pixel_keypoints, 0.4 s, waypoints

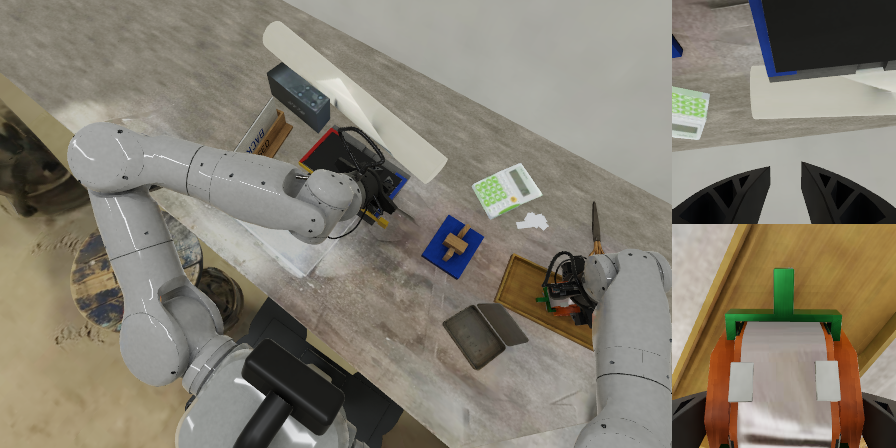R 547 166 848, 22 32 92, -3 -94 34, 71. L 100 -102 787, 49 -29 82, -72 -67 19, 27. Camera 954, 0 -34 -94

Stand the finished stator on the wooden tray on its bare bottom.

R757596508737625515732593499 L522446500540419499554437501
